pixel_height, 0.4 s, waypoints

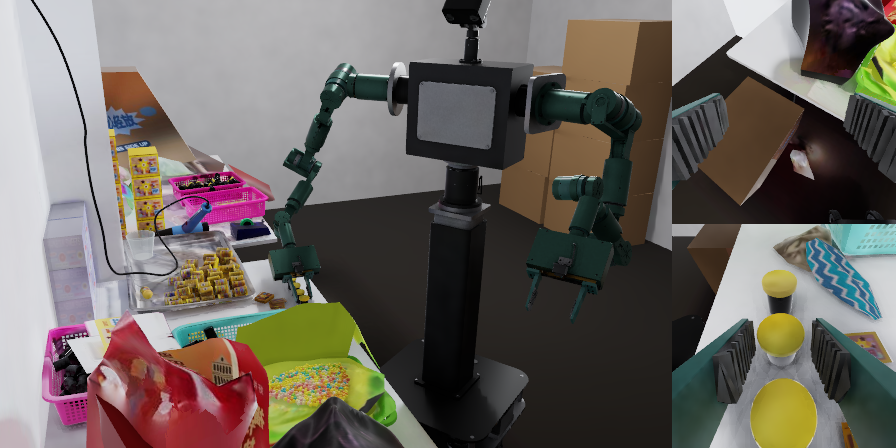R -103 867 1725, 27 59 -76, -94 0 -33, 39. L 435 587 1105, -43 68 -59, -81 0 59, 80. Base. Camera 909, 0 34 94, 100 0 0

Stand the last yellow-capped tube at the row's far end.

R302284082504506497499
